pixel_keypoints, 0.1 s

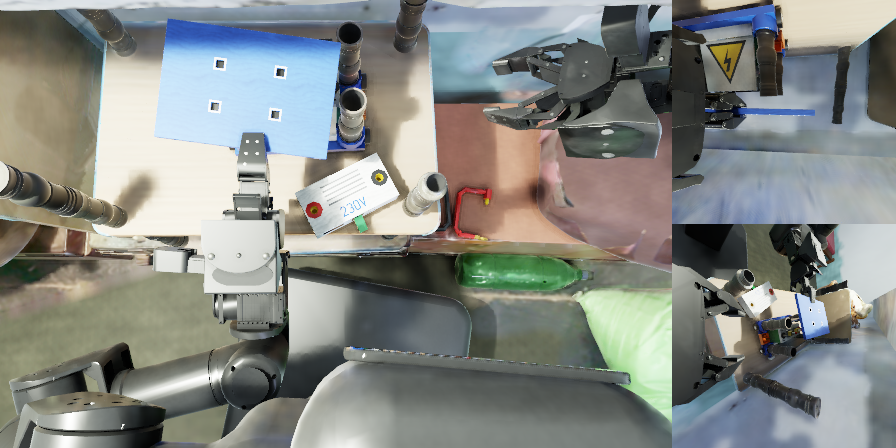R 213 -177 570, -79 -11 60, 25 -96 15, 60. L -110 -105 573, 0 -100 -3, 3 3 -100, 10. Camera 730, 0 -16 -99

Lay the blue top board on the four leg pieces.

R763290500653345499664260500 L441499495433363513435368495
